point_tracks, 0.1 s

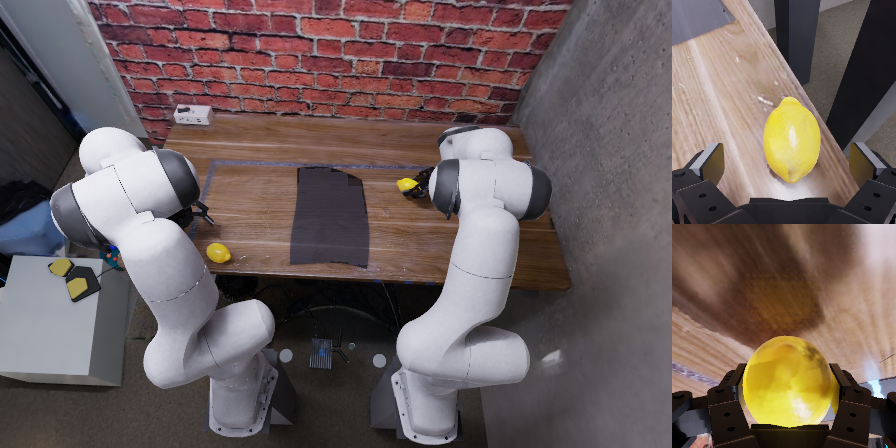R 265 -134 1333, -66 13 74, -43 74 -52, 52. L -415 34 1143, 58 66 48, -47 75 -46, 85. Camera 1096, 1 -53 -85
0: (437.9, 179.7, 1.245)
1: (412.4, 180.3, 1.352)
2: (405.9, 194.0, 1.315)
10: (171.7, 208.7, 1.085)
11: (191.3, 248.1, 1.119)
12: (212.9, 222.2, 1.167)

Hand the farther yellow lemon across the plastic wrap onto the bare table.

0: (437.9, 180.1, 1.255)
1: (411.5, 183.5, 1.354)
2: (408.3, 189.7, 1.338)
10: (171.9, 210.9, 1.095)
11: (190.6, 250.2, 1.130)
12: (212.2, 224.8, 1.179)
